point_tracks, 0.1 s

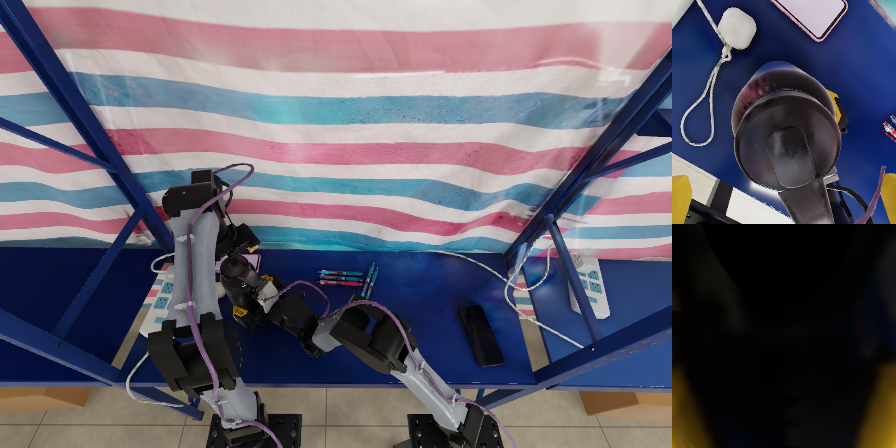R -241 196 874, -86 -37 36, 51 -66 54, 90. L -248 83 732, -5 50 86, 78 -52 35, 93. Camera 876, 3 -62 -78
0: (283.5, 314.9, 0.831)
1: (235.6, 310.5, 0.844)
2: (261.8, 279.5, 0.904)
10: (215.3, 235.3, 0.628)
11: (250.7, 246.4, 0.752)
12: (207.4, 273.7, 0.712)

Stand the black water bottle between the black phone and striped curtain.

0: (282.0, 311.5, 0.811)
1: (234.6, 302.7, 0.823)
2: (257.1, 276.6, 0.873)
10: (184.8, 230.4, 0.573)
11: (224.4, 231.6, 0.703)
12: (177.4, 261.1, 0.669)
